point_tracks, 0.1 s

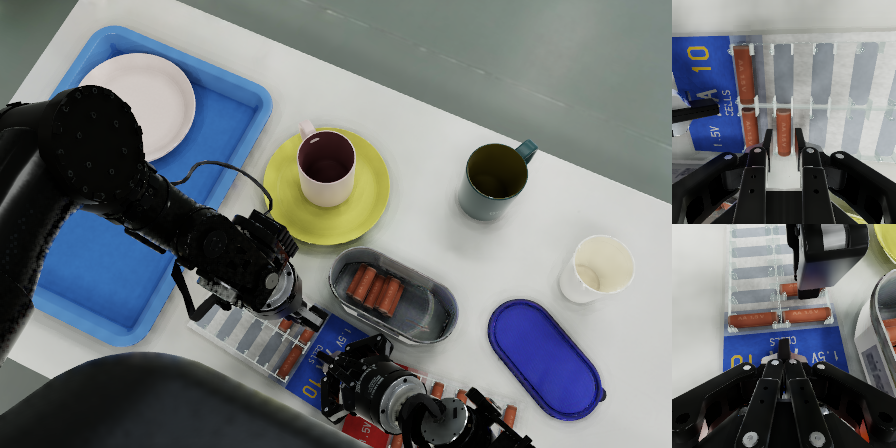R -13 181 977, -56 -17 81, 61 -75 26, 0. L -61 118 992, 13 32 94, -84 -47 28, 24. Camera 1000, 0 -33 -95
0: (381.2, 392.0, 0.880)
1: (321.7, 365.8, 0.974)
2: (330.8, 353.8, 0.979)
10: (271.8, 289.6, 0.880)
11: (278.0, 302.8, 0.998)
12: (304.2, 319.0, 0.986)

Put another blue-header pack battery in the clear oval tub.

0: (381.3, 391.9, 0.880)
1: (321.7, 365.8, 0.974)
2: (331.0, 353.6, 0.979)
10: (271.4, 292.4, 0.883)
11: (277.2, 305.5, 1.002)
12: (303.7, 321.9, 0.989)
